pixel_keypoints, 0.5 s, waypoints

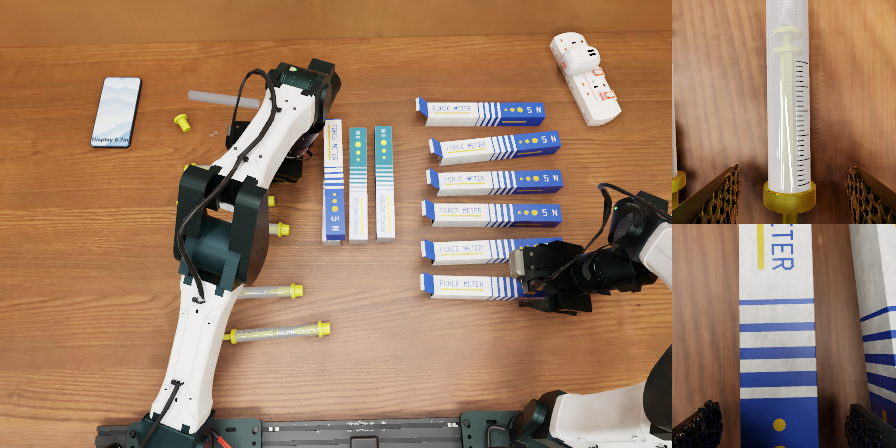R 311 100 775, -46 26 85, 3 -95 31, 59. L -121 -103 868, -42 30 86, 3 -94 34, 50. Camera 801, -1 -34 -94

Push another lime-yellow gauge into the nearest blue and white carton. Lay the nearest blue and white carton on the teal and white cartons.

R750575521687628517682565515 L456373501436400496434436505
